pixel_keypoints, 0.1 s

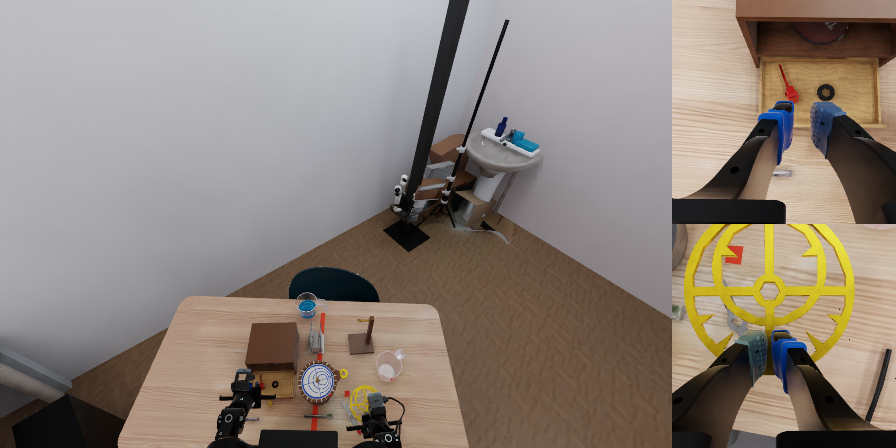R 106 616 947, -13 24 96, 99 -3 14, 6. L -268 529 959, -2 8 100, 100 -1 2, 13. Camera 1204, 1 -71 -71

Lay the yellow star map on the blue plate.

R537798493525773495530773494 L407771501421743501414742501
